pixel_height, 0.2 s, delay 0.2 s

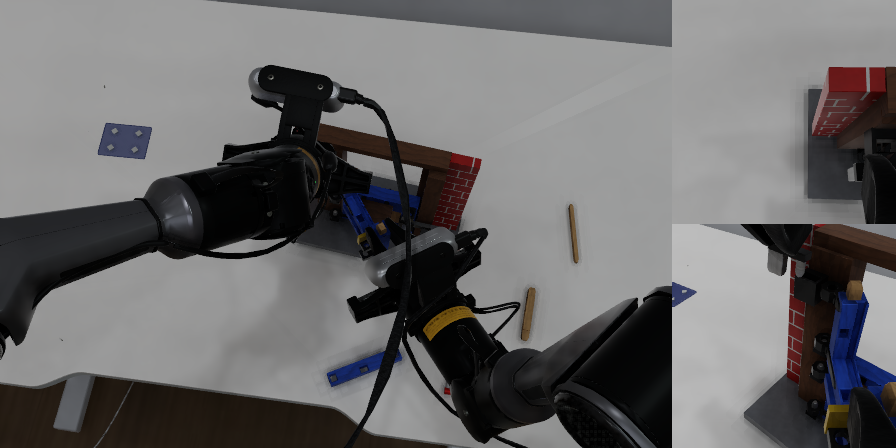R 51 729 299, -41 34 85, 90 0 44, 16. L -31 686 371, 8 82 57, 98 4 -20, 10. Camera 886, 0 92 40, 100 0 0

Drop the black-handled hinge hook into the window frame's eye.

R384236156500500500484 L323151200510504494490
